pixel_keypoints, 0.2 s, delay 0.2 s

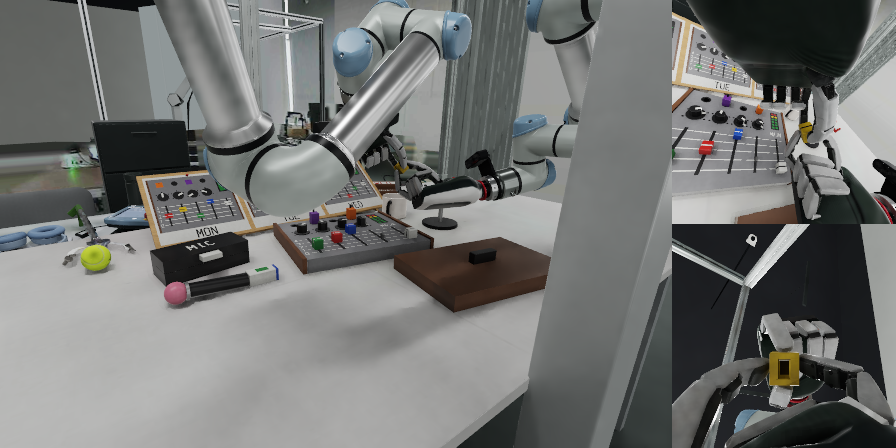R 176 -151 972, -69 -71 16, -72 67 -18, 23, tips 25 109 203, 29 146 205, 11 102 144, -14 105 142, -31 108 141. L 175 -155 969, 64 74 19, -27 -2 96, 25, tips -29 98 211, -31 138 211, -14 98 148, 10 103 143, 26 109 141. Camera 398, 0 -95 -31

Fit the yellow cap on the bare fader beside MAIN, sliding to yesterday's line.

R597463500573404502556429498t502494503i501510503m500500500r500500500 L537363499563416487565415512t500499500i500500500
